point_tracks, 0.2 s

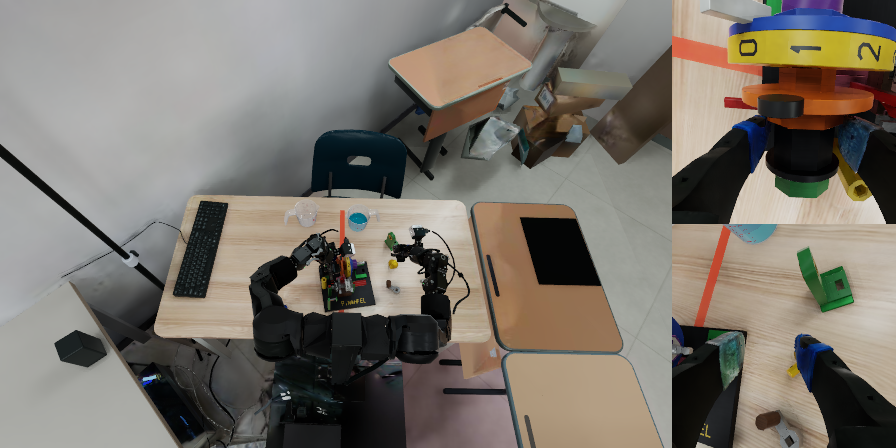R 225 85 1259, -43 -17 89, 90 -3 43, 32. L -2 152 1271, 31 43 85, 18 85 -50, 44. Camera 1268, 2 -50 -87
0: (419.9, 256.0, 1.153)
1: (392.4, 248.0, 1.248)
2: (404.4, 247.2, 1.270)
10: (324.3, 254.1, 1.169)
11: (337.1, 274.0, 1.255)
12: (334.0, 257.9, 1.286)

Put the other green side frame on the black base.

0: (420.2, 256.3, 1.155)
1: (394.2, 247.9, 1.254)
2: (406.5, 245.1, 1.272)
10: (324.3, 254.0, 1.169)
11: (336.0, 268.3, 1.266)
12: (335.0, 263.3, 1.275)
